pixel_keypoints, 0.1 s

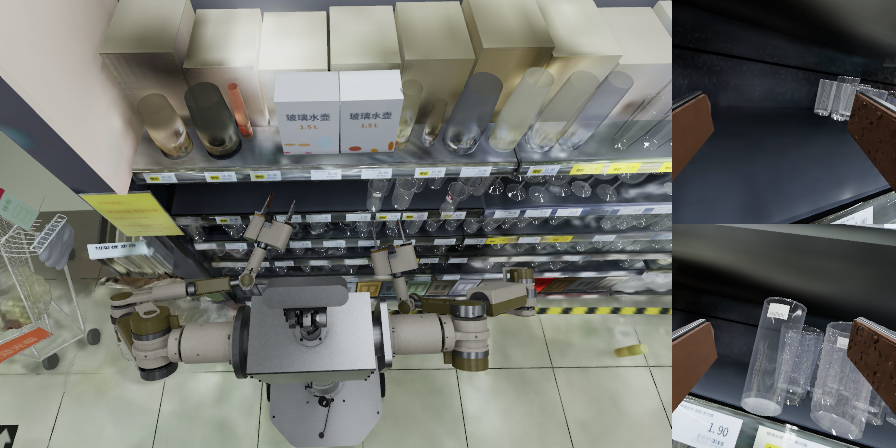R 174 5 1286, -24 -97 -4, 96 -23 -15, 84. L -186 -81 1286, 35 -89 30, 92 26 -30, 84. Camera 1230, 0 -46 -89

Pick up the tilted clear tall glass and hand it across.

R555552501534507504563498508 L432511500460473495435459497
